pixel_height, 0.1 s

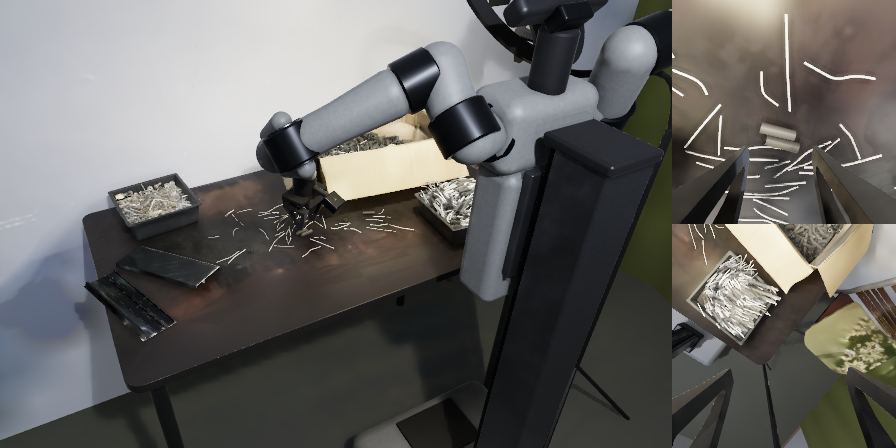R 416 366 1193, -15 95 27, 36 -20 91, 89. L -77 769 1090, 0 100 0, -59 -1 -81, 47. Camera 814, 0 58 81, 100 0 0

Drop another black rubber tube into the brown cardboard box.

L307225032501500500501
